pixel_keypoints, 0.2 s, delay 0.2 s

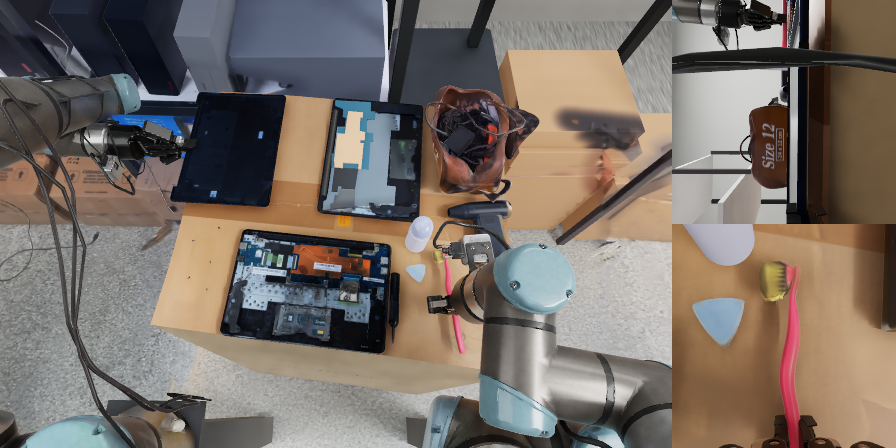R 209 148 732, 0 30 95, 100 -6 2, 9. L -313 -170 898, 100 6 -3, 1 41 91, 7. Camera 762, -1 -41 -91

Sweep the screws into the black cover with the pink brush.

R668579298630601332642600332 L251415445310425441305417447
